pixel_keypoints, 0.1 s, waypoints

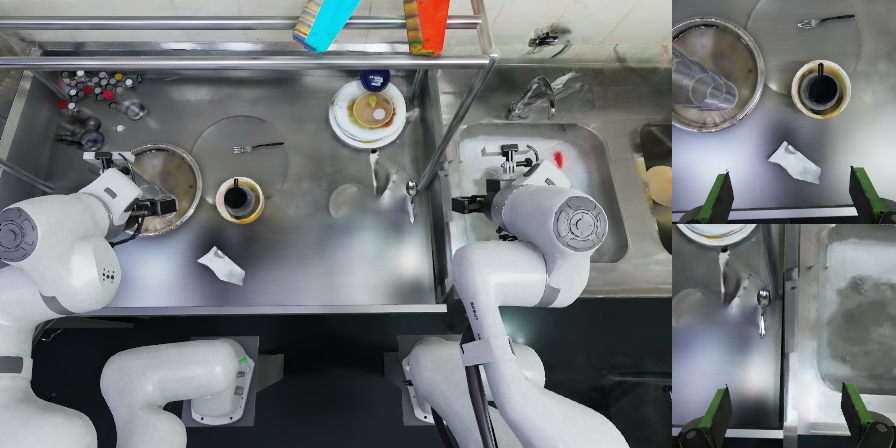R 313 -55 799, 1 -17 99, 100 -9 -3, 87. L -403 -44 805, 3 -18 98, 100 -4 -4, 88. Camera 1140, -1 -32 -95

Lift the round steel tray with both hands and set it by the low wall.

R635476526601469521629457522 L271475526319463524291465521
